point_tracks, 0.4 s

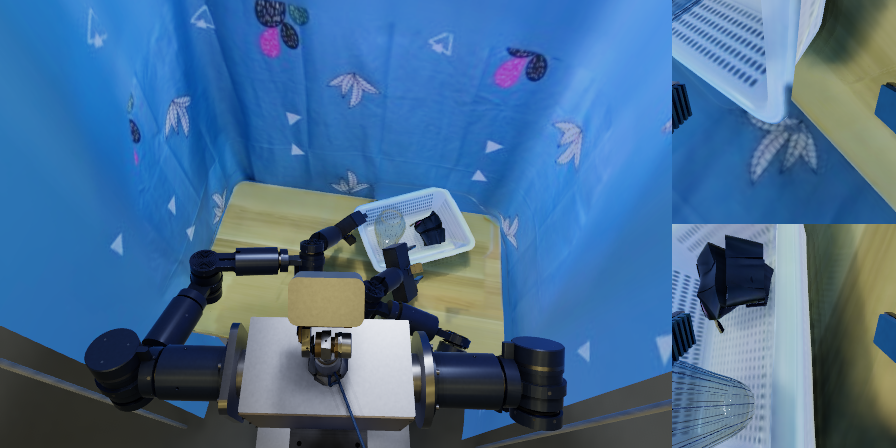R 249 120 1294, 53 -16 83, 23 97 4, 92. L 58 0 1362, 40 -19 90, -73 52 44, 92. Camera 1284, -1 -53 -85
0: (400.5, 272.4, 1.194)
1: (411.7, 245.1, 1.292)
2: (419.8, 279.7, 1.296)
10: (339.2, 231.6, 1.255)
11: (340.9, 232.8, 1.387)
12: (366.5, 215.0, 1.338)

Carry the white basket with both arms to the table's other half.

0: (403.5, 270.1, 1.210)
1: (415.8, 248.9, 1.308)
2: (421.1, 272.1, 1.311)
10: (343.1, 229.3, 1.273)
11: (348.4, 228.0, 1.397)
12: (365.6, 216.0, 1.364)
